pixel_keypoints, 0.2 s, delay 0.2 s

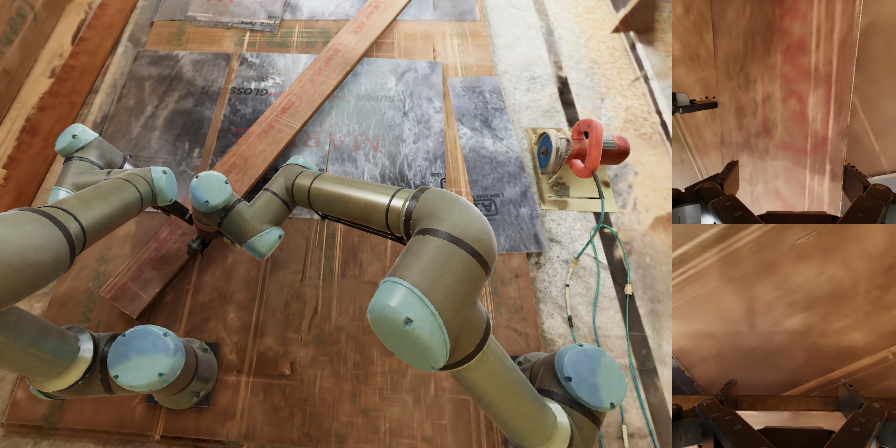R -314 38 1044, -27 33 90, -52 74 -43, 88. L -390 -15 1055, 43 49 76, -78 -22 58, 88. Camera 992, -1 -47 -88

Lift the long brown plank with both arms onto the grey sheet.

R374495499387495499360543499 L312451502337484500359496503
